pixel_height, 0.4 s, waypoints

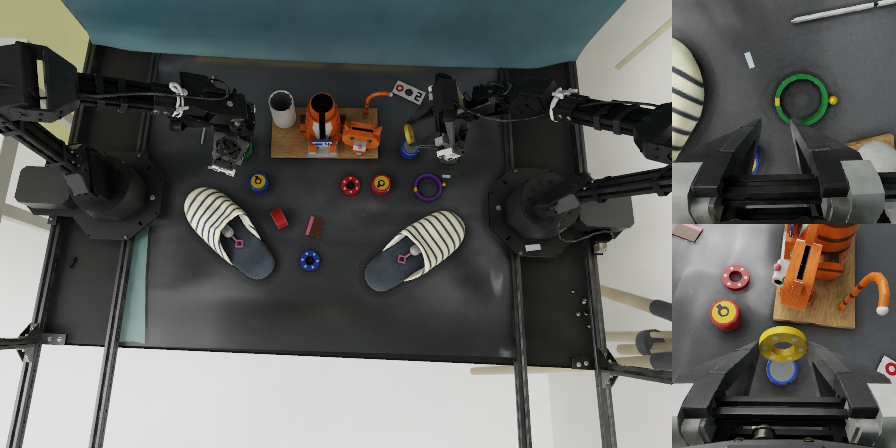R 174 839 403, -73 68 -2, -9 -6 99, 43. L -216 874 377, -24 97 6, 25 0 97, 26. Camera 943, 1 97 23, 100 -1 0

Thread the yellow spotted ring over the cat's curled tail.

R419108112491508534488 L234150070500500500499
